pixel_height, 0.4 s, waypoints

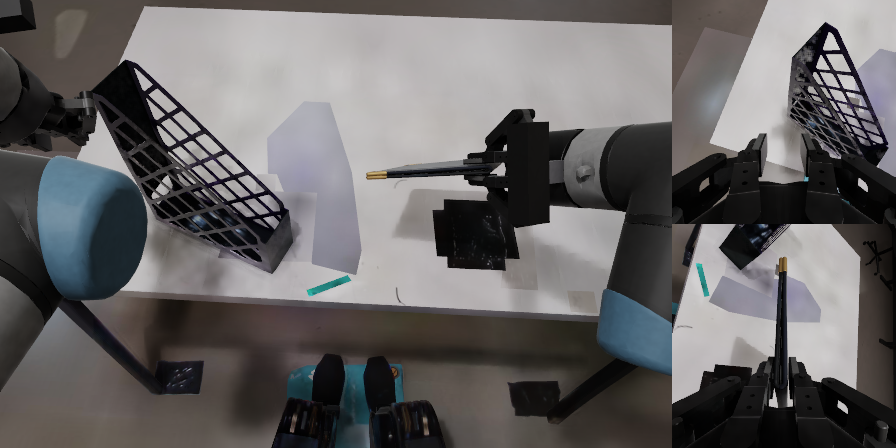R 174 477 389, -41 71 57, -7 -65 76, 12. L -307 415 385, -10 88 46, 97 0 22, 30. Camera 762, 0 84 54, 100 0 0

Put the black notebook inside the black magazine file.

R442154316535428459488 L058135347500499500500
